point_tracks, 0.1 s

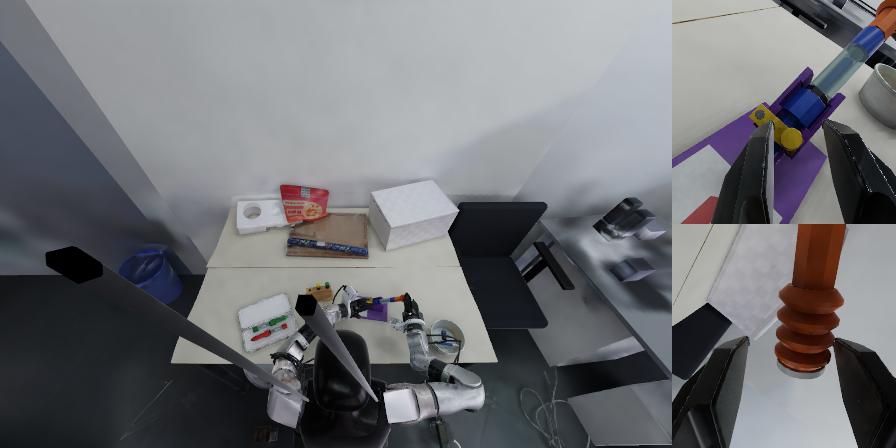R 273 272 922, 7 -66 75, -61 -62 -48, 42. L 129 304 980, 90 -12 41, 43 28 -86, 23. Camera 1019, 0 -66 -75
0: (416.5, 330.8, 0.832)
1: (415.0, 302.7, 0.937)
2: (406.9, 294.6, 0.907)
10: (341.4, 310.6, 0.930)
11: (372.2, 305.7, 0.961)
12: (366.3, 299.7, 0.998)

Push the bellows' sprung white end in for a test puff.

0: (427.6, 326.6, 0.812)
1: (419.3, 300.0, 0.925)
2: (412.2, 291.5, 0.892)
10: (341.5, 310.6, 0.930)
11: (372.2, 305.7, 0.962)
12: (366.3, 299.7, 0.998)
